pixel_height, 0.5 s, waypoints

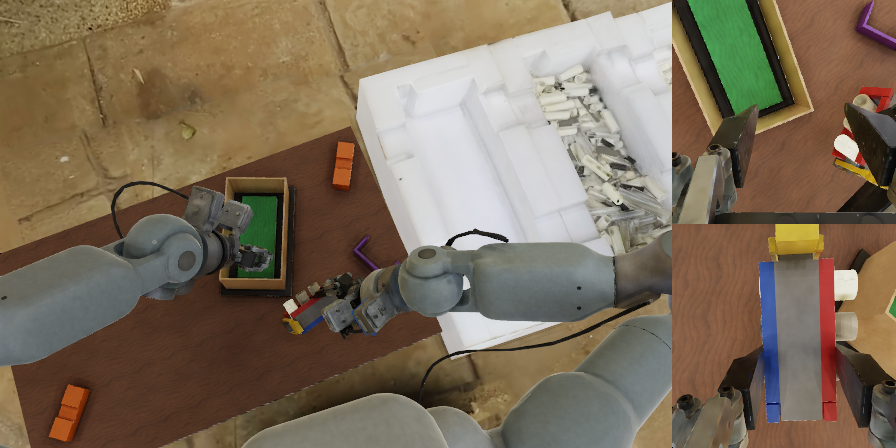R -27 1175 215, -57 82 3, -51 -38 77, 44. L -139 1074 291, 28 93 25, 92 -18 -35, 57. Camera 1447, 0 95 30, 100 0 0

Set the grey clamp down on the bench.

R320323255478531478456 L247248372499499500501
